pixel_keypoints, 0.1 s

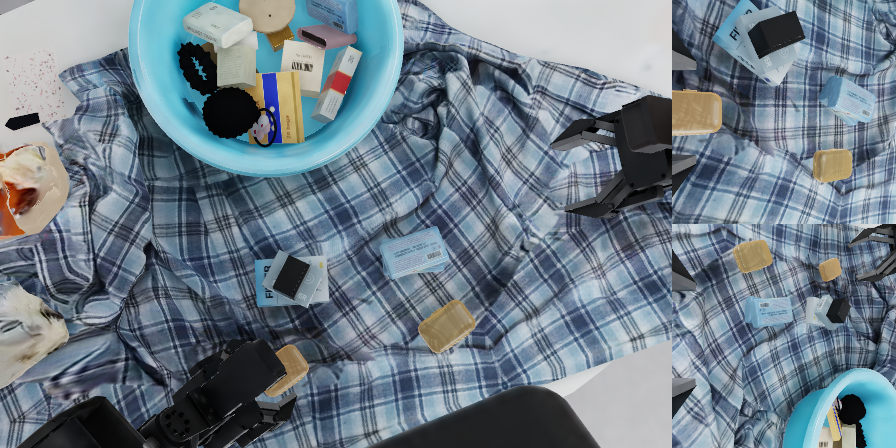R 258 -52 980, -70 25 67, -15 -97 19, 65. L -79 174 1011, 46 -17 87, 60 79 -16, 64. Camera 1093, 0 -20 -98

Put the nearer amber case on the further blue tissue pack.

R834380500739488500724372500 L380774528462768525419676525
